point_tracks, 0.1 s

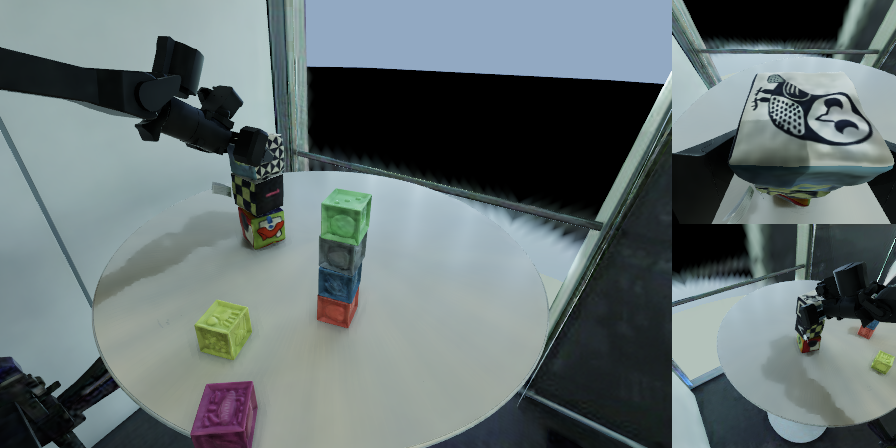R -167 -142 611, 48 11 87, 82 30 -49, 86. Camera 388, 3 -87 -49
0: (200.4, 130.1, 0.507)
1: (235.1, 148.3, 0.637)
2: (271.2, 158.0, 0.585)

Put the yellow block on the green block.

0: (200.4, 130.0, 0.507)
1: (235.1, 148.1, 0.637)
2: (271.3, 157.8, 0.585)
